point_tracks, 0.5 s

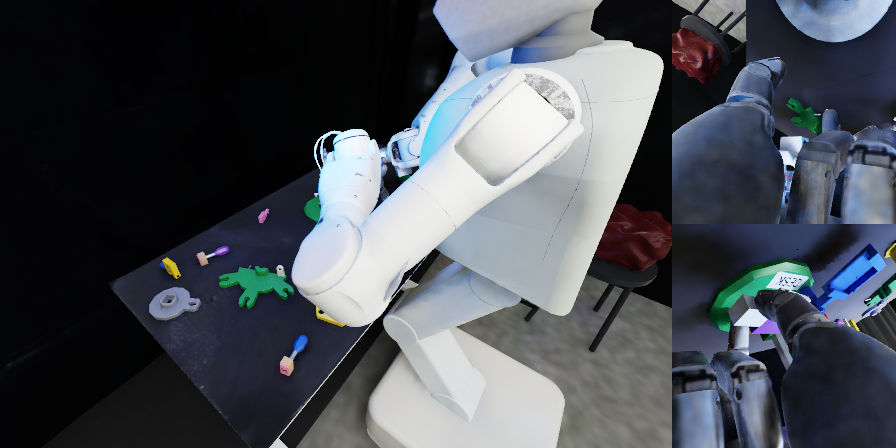R 75 -120 1054, -36 85 38, 61 52 -60, 17, tips -44 -81 199, -43 -107 199, -26 -75 100, -5 -78 93, 13 -85 83. L 116 -78 862, 40 71 58, -37 -46 81, 51, tips -48 67 199, -49 129 200, -25 77 99, -4 79 94, 15 84 84. Camera 622, 0 -79 -62
0: (372.2, 155.6, 1.008)
1: (354.4, 186.3, 1.066)
2: (361.6, 191.3, 1.043)
3: (-0.044, -0.081, 0.199)
4: (-0.043, -0.107, 0.199)
5: (-0.026, -0.075, 0.100)
6: (-0.005, -0.078, 0.093)
7: (0.013, -0.085, 0.083)
10: (362.6, 159.9, 0.792)
11: (371.9, 190.9, 0.891)
12: (384.3, 200.8, 0.833)
13: (-0.048, 0.067, 0.199)
14: (-0.049, 0.129, 0.200)
15: (-0.025, 0.077, 0.099)
16: (-0.004, 0.079, 0.094)
17: (0.015, 0.084, 0.084)

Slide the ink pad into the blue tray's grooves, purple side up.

0: (375.2, 162.5, 0.989)
1: (358.4, 194.2, 1.043)
2: (362.5, 197.1, 1.032)
5: (-0.026, -0.076, 0.100)
10: (363.9, 160.3, 0.779)
11: (377.6, 191.4, 0.871)
12: (388.3, 200.1, 0.817)
13: (-0.047, 0.069, 0.198)
14: (-0.047, 0.125, 0.199)
